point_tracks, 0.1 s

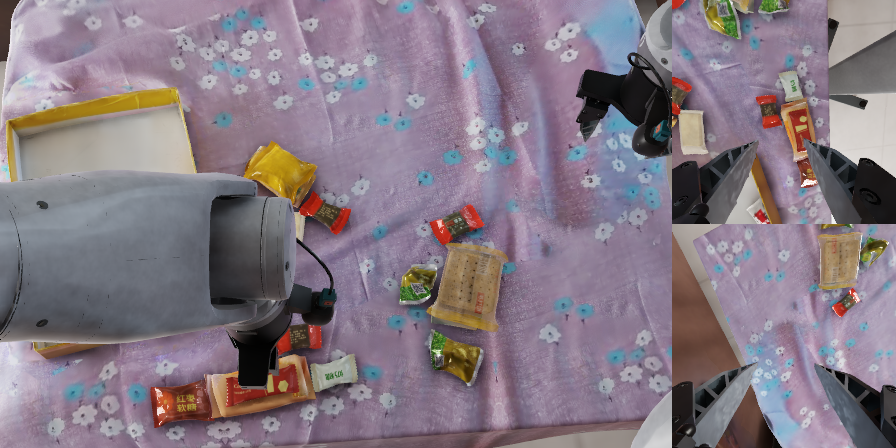R 315 -89 759, 0 38 92, -95 -30 13, 66. L -78 122 737, 2 40 91, -2 91 -40, 52. Camera 825, 0 -38 -93
0: (667.6, 81.7, 0.648)
1: (657.9, 154.7, 0.753)
2: (581.2, 132.8, 0.764)
10: (247.9, 304.4, 0.627)
11: (261.7, 370.5, 0.723)
12: (265.8, 305.3, 0.751)

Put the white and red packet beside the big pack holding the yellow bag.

0: (667.4, 81.4, 0.648)
1: (657.7, 154.4, 0.753)
2: (581.2, 132.5, 0.764)
10: (214.0, 291.7, 0.624)
11: (230.6, 360.8, 0.719)
12: (240.7, 295.1, 0.748)
